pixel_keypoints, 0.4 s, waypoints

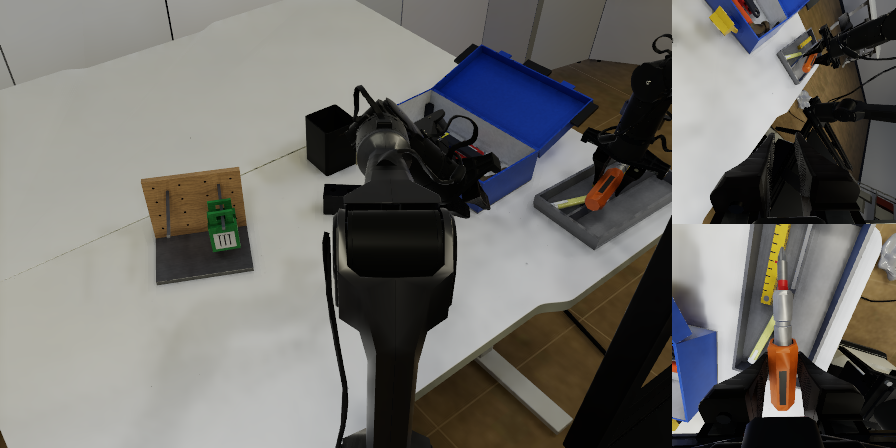R 480 -74 1136, -3 65 76, 77 50 -40, 32. L 190 -28 897, 63 37 68, 77 -36 -53, 23. Camera 803, 0 -73 -68

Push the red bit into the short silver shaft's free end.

R805363501778443489788453497 L590415500652461499622480501
